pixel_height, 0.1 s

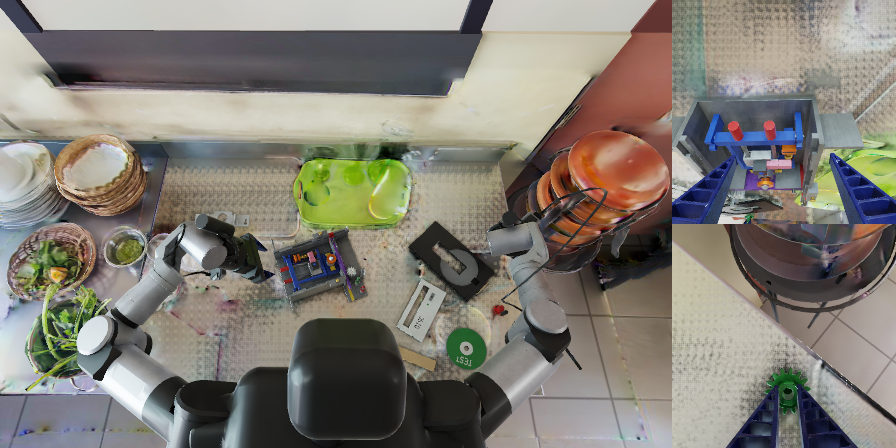R 569 1148 451, 39 85 34, 66 0 -75, 16. L -181 1072 360, 38 92 13, -34 0 94, 77. Camera 1171, 2 91 41, 100 -2 0

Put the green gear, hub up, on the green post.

R507243052500497500484 L268262100500500500501
